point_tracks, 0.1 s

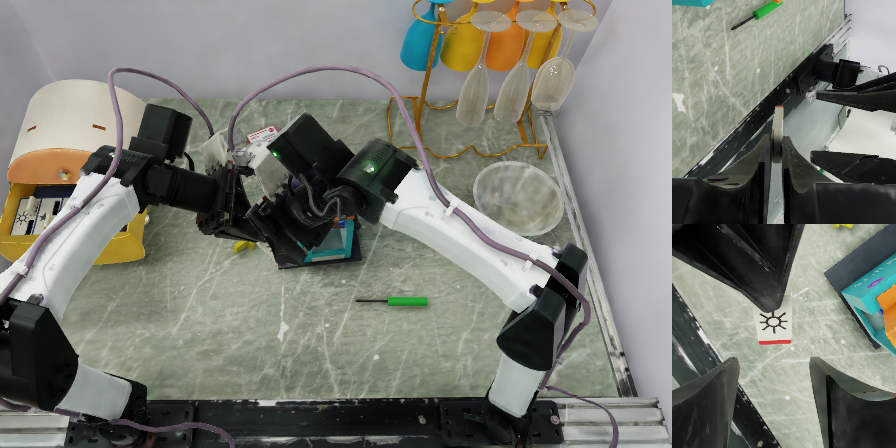R -71 28 810, -57 27 78, 46 -68 57, 50. L -118 12 834, 79 23 56, 61 -25 -76, 6. Camera 960, 3 -52 -85
0: (334.2, 220.8, 0.717)
1: (276.6, 259.4, 0.790)
2: (300.4, 226.6, 0.830)
10: (185.6, 213.6, 0.767)
11: (263.9, 230.0, 0.824)
12: (255.4, 234.0, 0.844)

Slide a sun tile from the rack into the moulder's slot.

0: (335.4, 221.3, 0.715)
1: (277.2, 259.7, 0.788)
2: (301.1, 226.8, 0.828)
10: (188.2, 212.7, 0.769)
11: (265.5, 230.0, 0.827)
12: (259.1, 233.3, 0.843)
